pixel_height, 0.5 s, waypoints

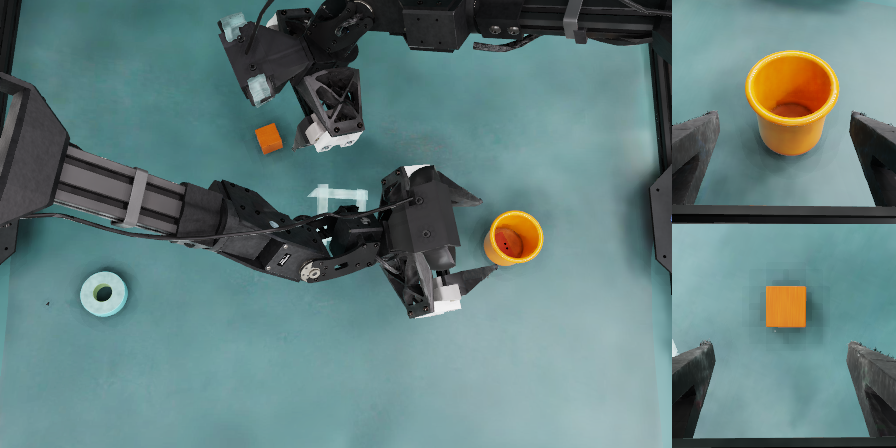R -48 709 295, -42 89 -17, -39 -1 92, 67. L 163 693 151, 90 42 16, 17 0 -98, 67. Camera 779, 1 97 23, 100 -1 0

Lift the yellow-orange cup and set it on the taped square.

R283121058 L503244036500500500500
